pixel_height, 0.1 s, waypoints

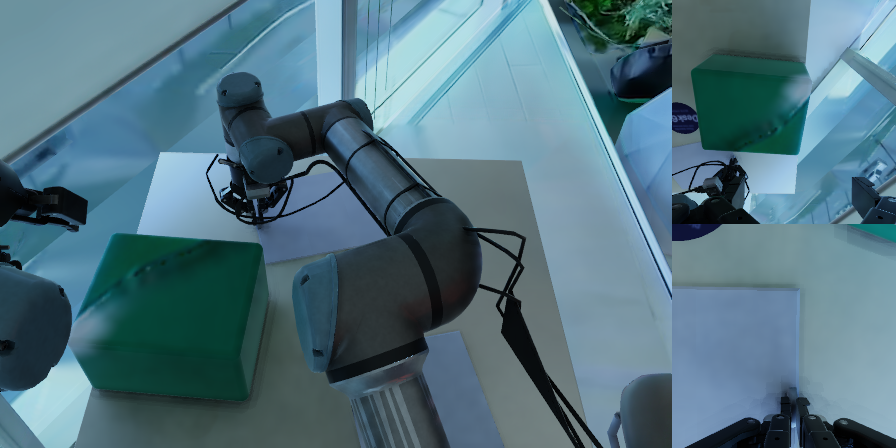R -155 956 864, 0 100 0, -97 0 -25, 8. L -341 551 490, -2 88 48, -100 -2 -1, 88. Camera 975, 0 75 66, 100 0 0

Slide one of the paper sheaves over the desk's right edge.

R269214026501501500492
